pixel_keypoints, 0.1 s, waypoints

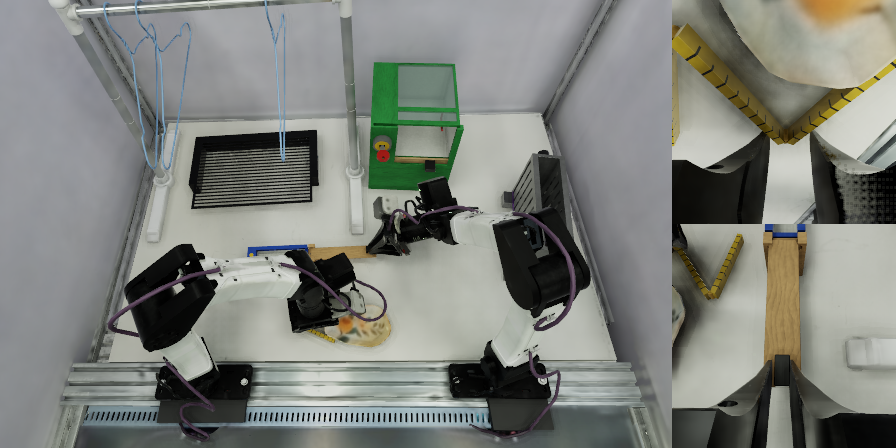R 84 52 1016, -91 24 34, -3 -86 51, 12. L -79 220 990, 6 51 86, 17 84 -51, 33. Camera 980, -4 -50 -87

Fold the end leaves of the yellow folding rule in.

R587515500537540502536528496 L458618502466652510465640493
